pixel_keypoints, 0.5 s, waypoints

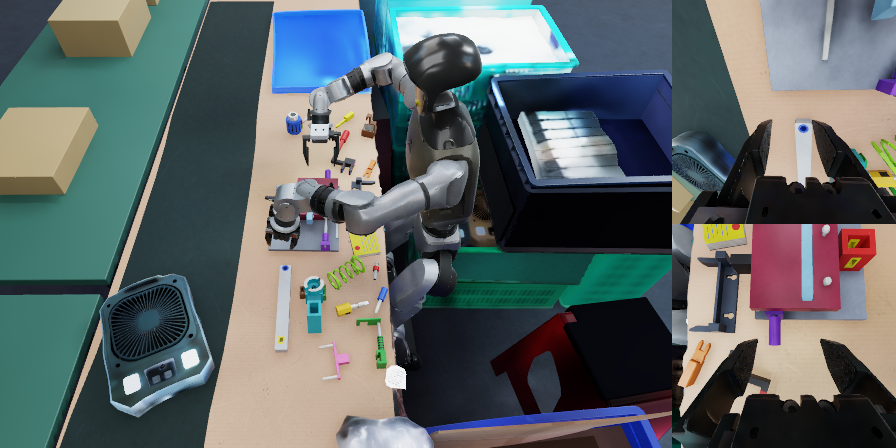R -41 -174 1261, 0 96 29, -100 -1 1, 69. L -132 48 1082, -19 58 79, 98 19 10, 44. Camera 948, 0 -61 -79

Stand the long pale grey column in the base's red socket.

R486343500503408500469408500 L445494476457547472427542472
